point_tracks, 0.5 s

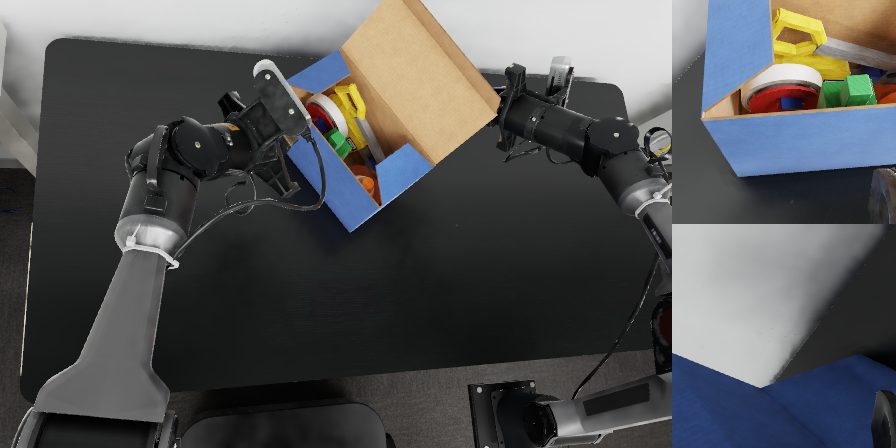R 215 -205 785, -66 -50 57, 15 65 75, 0. L -64 -112 670, 42 -21 88, 55 83 -6, 0. Camera 850, 25 -24 -94
0: (540.6, 122.9, 0.717)
1: (473.1, 88.2, 0.777)
2: (472.4, 98.9, 0.792)
10: (234.8, 147.7, 0.564)
11: (292.1, 146.7, 0.669)
12: (283.9, 134.4, 0.670)

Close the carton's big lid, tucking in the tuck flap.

0: (542.0, 122.3, 0.711)
1: (474.1, 87.0, 0.771)
2: (473.4, 97.7, 0.786)
10: (234.7, 147.6, 0.564)
11: (292.0, 146.8, 0.669)
12: (283.9, 134.5, 0.670)
